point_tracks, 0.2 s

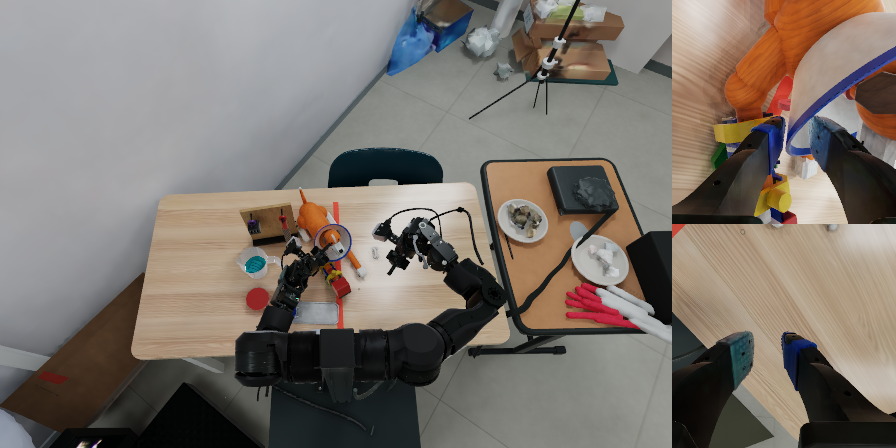R 171 105 1136, -16 42 89, 55 -71 43, 17. L -42 103 1289, 36 -19 91, 62 -68 -39, 15. Camera 1276, -1 -46 -89
0: (409.0, 244.9, 1.029)
1: (392.2, 265.2, 1.128)
2: (398.5, 255.4, 1.144)
10: (307.6, 266.0, 1.180)
11: (326.5, 251.9, 1.282)
12: (319.9, 258.9, 1.296)

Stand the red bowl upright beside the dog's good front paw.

0: (409.0, 244.9, 1.029)
1: (392.2, 265.3, 1.128)
2: (398.6, 255.3, 1.144)
10: (306.8, 266.4, 1.176)
11: (325.9, 252.1, 1.279)
12: (319.3, 259.1, 1.292)
